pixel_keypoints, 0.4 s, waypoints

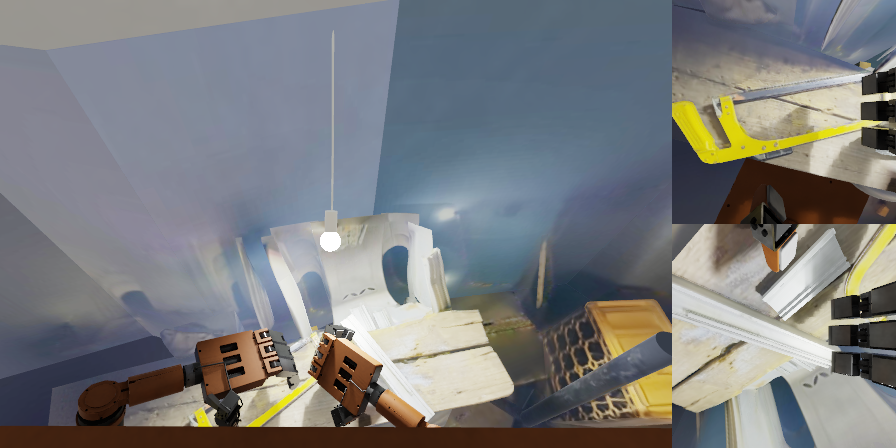R 50 416 865, 55 45 70, 5 82 -57, 73, tips -132 -43 139, -175 -128 132, -151 -157 129, -127 -182 116. L -215 424 750, -39 83 41, 18 -36 91, 121, tips -132 38 143, -216 177 107, -192 209 104, -161 232 94. Base. Camera 981, 0 -66 -75

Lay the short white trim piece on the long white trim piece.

R494721505518704502521755507t500499499i505504500m506505501r505504501 Lt500500500i500500500m500500500r500500500 B500500500
